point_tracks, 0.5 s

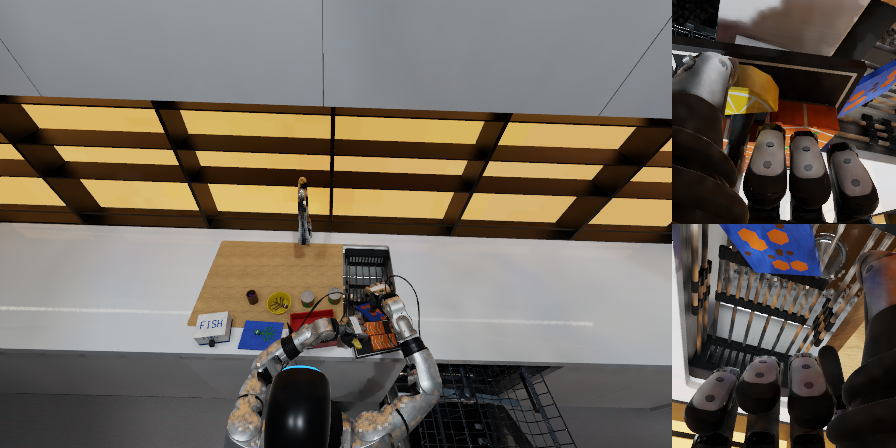R 122 277 924, -19 72 67, 16 69 -70, 51, tips -10 -64 143, -9 -129 145, 3 -82 91, 19 -84 92, 32 -91 84. L 65 391 872, 8 86 51, 89 -29 36, 19, tips -2 86 137, -1 120 139, 6 89 85, 19 95 84, 32 100 78. Camera 963, 3 -70 -71
0: (381.6, 283.8, 0.844)
1: (368.5, 294.5, 0.949)
2: (373.6, 312.8, 0.899)
3: (-0.010, -0.064, 0.143)
4: (-0.009, -0.129, 0.145)
5: (0.003, -0.082, 0.091)
6: (0.019, -0.084, 0.092)
7: (0.032, -0.091, 0.084)
10: (354.2, 318.5, 0.810)
11: (360.9, 340.4, 0.879)
12: (350.6, 345.8, 0.865)
13: (-0.002, 0.086, 0.137)
14: (-0.001, 0.120, 0.139)
15: (0.006, 0.089, 0.085)
16: (0.019, 0.095, 0.084)
17: (0.032, 0.100, 0.078)

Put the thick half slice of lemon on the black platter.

0: (381.6, 283.7, 0.844)
1: (368.4, 294.0, 0.950)
2: (373.7, 313.2, 0.898)
3: (-0.009, -0.064, 0.143)
4: (-0.009, -0.128, 0.145)
7: (0.032, -0.091, 0.085)
10: (356.0, 319.4, 0.807)
11: (360.3, 342.4, 0.872)
12: (354.5, 345.4, 0.865)
